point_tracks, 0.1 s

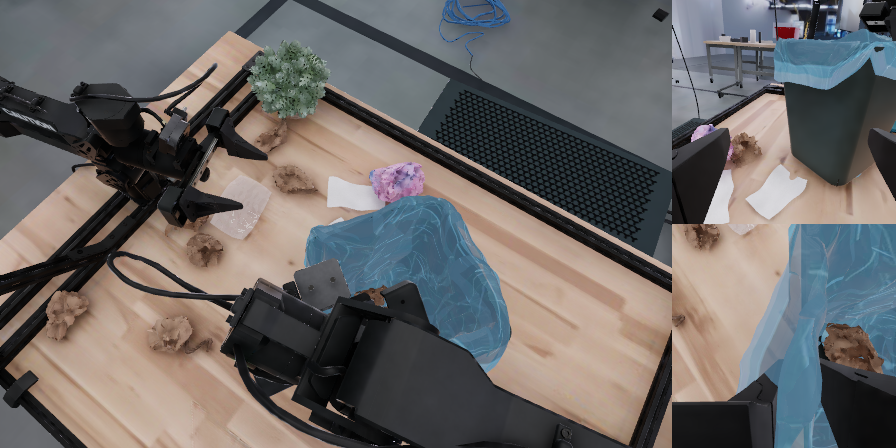R -6 113 503, -14 -1 99, 93 -33 13, 17. L -126 -62 608, 95 29 -12, -31 85 -43, 80. Camera 710, -1 -41 -91
0: (347.7, 352.8, 0.384)
1: (315.8, 326.9, 0.501)
2: (345.7, 315.3, 0.505)
10: (170.3, 157.4, 0.622)
11: (232.6, 209.6, 0.587)
12: (260.7, 152.9, 0.630)

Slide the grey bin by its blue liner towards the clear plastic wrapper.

0: (340.7, 353.8, 0.384)
1: (316.7, 324.4, 0.502)
2: (332.8, 318.3, 0.504)
10: (170.3, 157.3, 0.622)
11: (232.5, 209.6, 0.587)
12: (260.8, 152.9, 0.630)
